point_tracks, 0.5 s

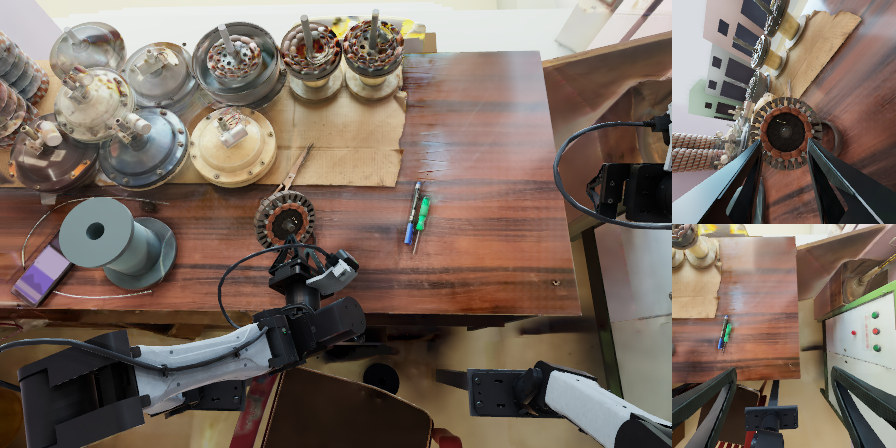R 392 -47 556, 6 -16 99, 100 2 -6, 98. L -64 42 756, -9 -79 61, 56 46 68, 49. Camera 845, -4 -30 -95
0: (705.8, 197.6, 0.438)
1: (586.4, 188.2, 0.560)
2: (679.2, 189.3, 0.553)
10: (303.2, 308.3, 0.683)
11: (311.8, 255.4, 0.779)
12: (288.0, 239.1, 0.732)

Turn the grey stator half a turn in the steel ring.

0: (705.8, 197.6, 0.438)
1: (586.4, 188.1, 0.560)
2: (679.2, 189.3, 0.553)
10: (301.6, 309.6, 0.678)
11: (310.3, 256.9, 0.776)
12: (285.4, 240.3, 0.729)
